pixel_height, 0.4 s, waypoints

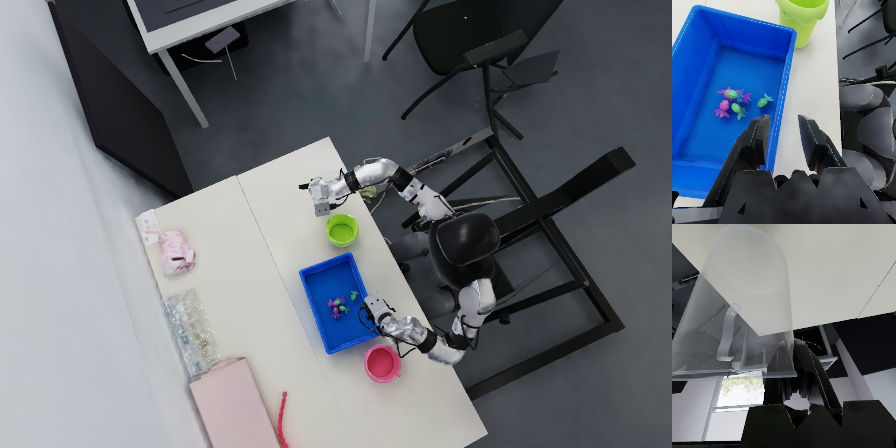R -68 1244 525, -14 88 46, -97 -3 -23, 6. L 118 1294 142, -29 75 60, 85 -8 51, 30. Camera 1427, 0 95 30, 100 0 0

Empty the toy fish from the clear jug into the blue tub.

R315181122523503501494 L349309104448496493499
